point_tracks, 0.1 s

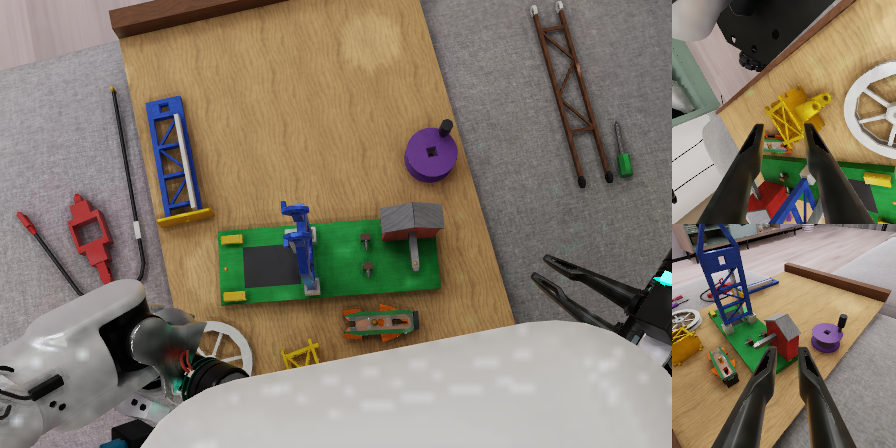R 188 44 632, -78 -51 35, 59 -79 16, 14. L -81 150 657, 55 41 73, -74 -16 65, 26. Camera 781, 0 -20 -98
0: (679.8, 351.8, 0.590)
1: (539.4, 289.1, 0.630)
2: (560.1, 258.4, 0.635)
10: (150.0, 352.1, 0.569)
11: (231.0, 380.9, 0.671)
12: (264.1, 396.4, 0.642)

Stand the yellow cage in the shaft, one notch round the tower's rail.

0: (679.4, 351.7, 0.590)
1: (539.2, 289.0, 0.630)
2: (559.7, 258.6, 0.635)
10: (163.3, 354.9, 0.569)
11: (235.3, 377.2, 0.676)
12: (267.7, 400.1, 0.648)
